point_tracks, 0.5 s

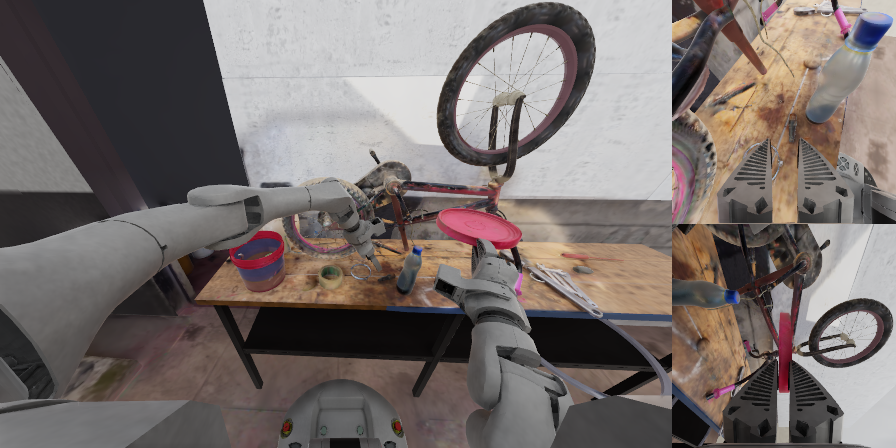R 375 57 491, 47 -44 76, 0 -87 -50, 18. L 163 163 774, 45 66 61, 33 51 -79, 48. Base. Camera 627, 0 -86 -51
0: (485.8, 275.7, 0.399)
1: (476.7, 251.6, 0.501)
2: (482.3, 239.7, 0.481)
10: (365.3, 246.7, 0.701)
11: (379.8, 269.5, 0.747)
12: (371.6, 258.3, 0.801)
base: (0.000, 0.000, 0.000)

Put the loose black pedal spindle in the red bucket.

0: (485.7, 275.8, 0.399)
1: (477.9, 248.9, 0.496)
2: (480.8, 242.7, 0.486)
10: (371.6, 249.2, 0.706)
11: (385.3, 271.3, 0.753)
12: (377.9, 260.9, 0.803)
